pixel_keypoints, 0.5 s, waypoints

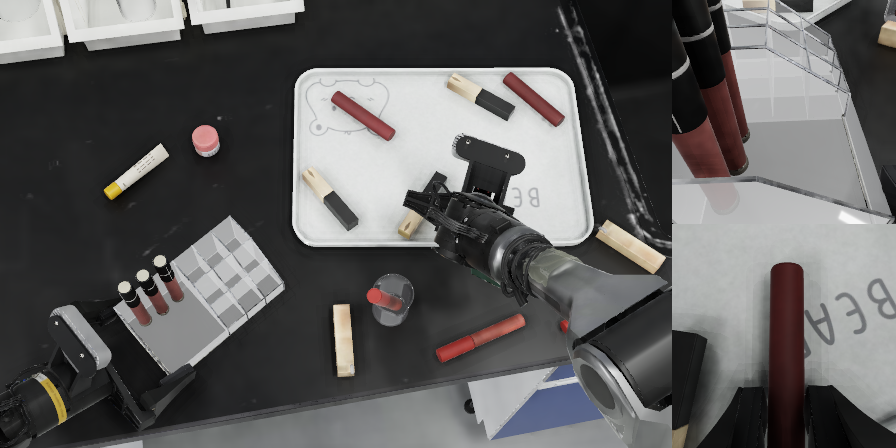R 168 -11 1036, 18 -8 98, 94 31 -15, 17. L -210 133 973, 68 -38 62, 66 68 -32, 93. Camera 968, 0 -41 -91

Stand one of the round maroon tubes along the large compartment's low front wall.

R582481372538479382553500391 L227751500345722502293626498
